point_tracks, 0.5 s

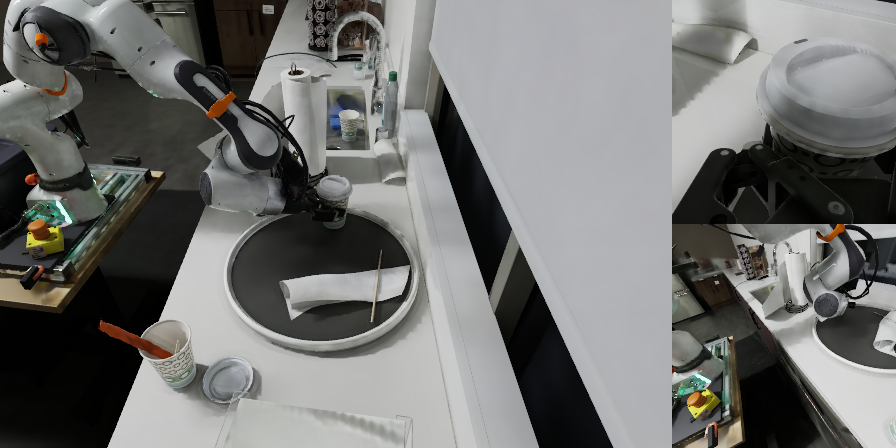R 0 -51 1110, 80 7 59, 46 57 -69, 77. Camera 755, 0 -77 -64
0: (296.1, 199.5, 1.039)
1: (327.5, 194.6, 1.143)
2: (344.6, 214.6, 1.077)

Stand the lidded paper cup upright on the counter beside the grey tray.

0: (293.8, 174.5, 0.993)
1: (326.4, 171.9, 1.098)
2: (344.3, 191.4, 1.033)
